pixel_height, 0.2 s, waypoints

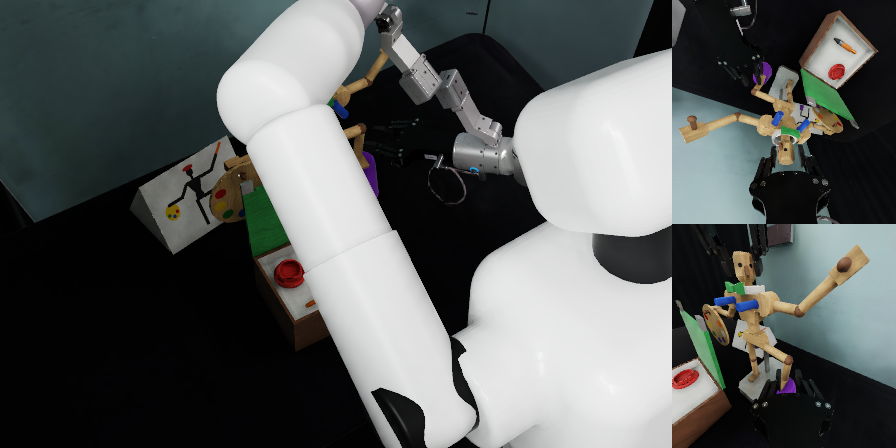R 73 975 946, -89 25 39, 38 -7 92, 26. L -31 814 903, -34 91 22, -49 2 -87, 42. Camera 1118, 1 79 62, 100 -1 0

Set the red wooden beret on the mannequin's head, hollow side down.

R377139143500500500501 L312080308500500500502
